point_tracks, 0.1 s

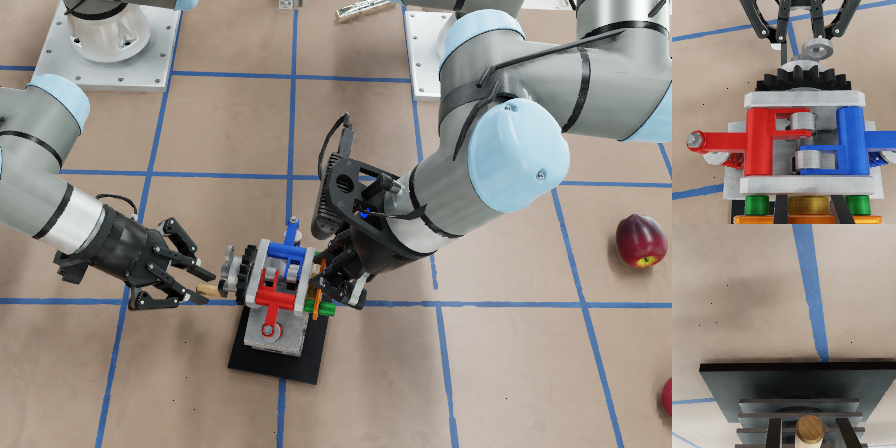R -190 90 762, 66 47 59, 16 -85 50, 31. L -16 56 644, -52 36 77, 16 -85 51, 25. Camera 799, 6 -50 -87
0: (127.0, 249.9, 0.691)
1: (196.7, 304.0, 0.749)
2: (207.0, 271.4, 0.774)
10: (381.7, 236.6, 0.551)
11: (326.2, 254.6, 0.655)
12: (319.6, 287.8, 0.632)

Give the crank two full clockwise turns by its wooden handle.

0: (130.4, 251.5, 0.694)
1: (202.3, 296.2, 0.759)
2: (206.9, 281.2, 0.771)
10: (381.8, 236.5, 0.551)
11: (325.3, 259.2, 0.652)
12: (320.6, 282.8, 0.636)
